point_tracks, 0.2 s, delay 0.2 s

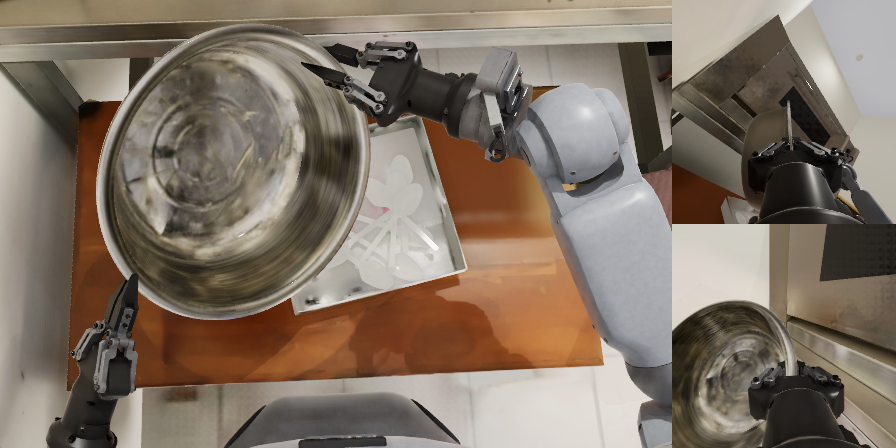R -25 -185 803, -87 -35 35, 43 -89 18, 19. L -213 59 746, 33 -93 -12, 59 31 -74, 5. Camera 1014, 0 -27 -96
0: (410.8, 89.1, 0.761)
1: (306.0, 73.6, 0.799)
2: (321.2, 44.1, 0.807)
10: (97.9, 385.1, 0.761)
11: (136.4, 285.1, 0.737)
12: (127.1, 276.1, 0.756)

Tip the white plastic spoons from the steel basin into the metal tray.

0: (355.6, 82.1, 0.763)
1: (266.0, 85.0, 0.827)
2: (272.4, 70.3, 0.832)
10: (87.9, 419.6, 0.761)
11: (113.3, 310.9, 0.752)
12: (109.7, 307.1, 0.770)
